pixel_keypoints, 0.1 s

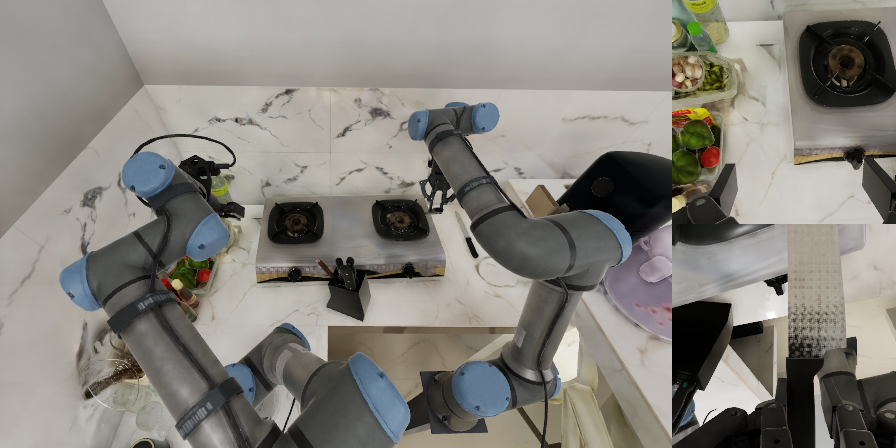R 322 -47 903, -14 97 20, 97 17 -17, 26. L -306 -17 752, 0 21 98, 100 -1 0, 88. Camera 992, 2 -64 -77

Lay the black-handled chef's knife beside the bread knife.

R626425508613478523620479529
